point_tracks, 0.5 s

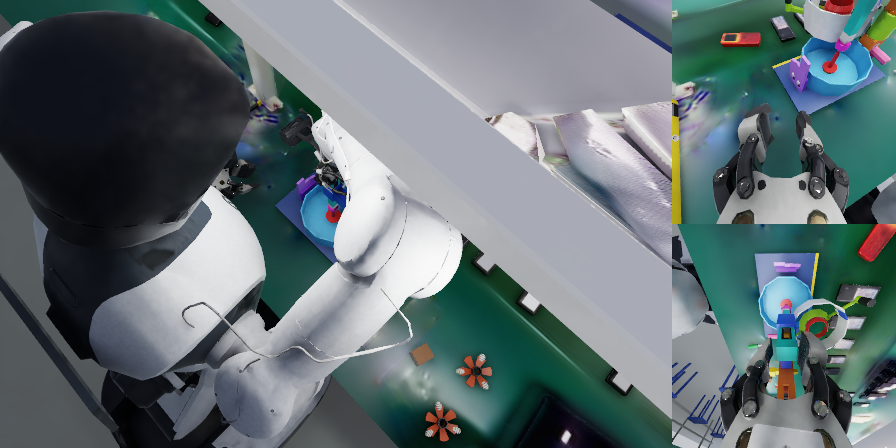R -9 -102 982, -13 23 96, 71 -66 25, 36. L -209 -114 1135, 85 -9 53, 30 89 -34, 33. Camera 1131, 0 -35 -94
0: (339.6, 156.4, 0.866)
1: (322.8, 185.4, 0.975)
2: (341.2, 169.1, 0.989)
10: (205.0, 180.3, 1.072)
11: (255.3, 187.7, 1.126)
12: (250.2, 169.6, 1.144)

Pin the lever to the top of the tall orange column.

0: (342.0, 151.0, 0.839)
1: (324.3, 181.6, 0.947)
2: (343.6, 164.6, 0.962)
10: (181.6, 167.6, 1.070)
11: (229.6, 176.4, 1.146)
12: (222.8, 159.9, 1.163)
